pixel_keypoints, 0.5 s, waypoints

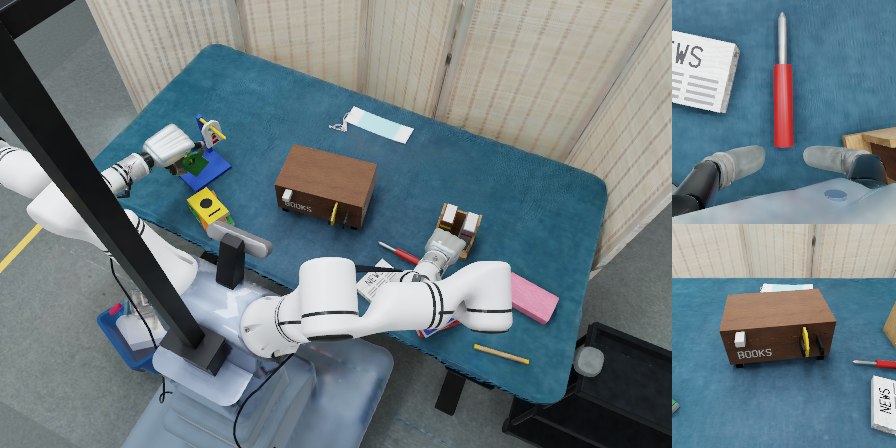R 229 85 1246, -29 34 89, 53 -72 45, 29, tips -2 94 123, -15 119 150, -15 87 76, -34 79 72, -51 80 66. L -373 -161 1268, 33 32 89, 65 -76 3, 53, tips 4 85 132, 20 132 151, 21 87 84, 37 78 73, 54 80 67. Camera 1155, 1 -53 -85

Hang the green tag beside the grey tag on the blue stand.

R613528500584563499595537501t500500500i500499500 L324370505356399504352407505t500500500i500500500
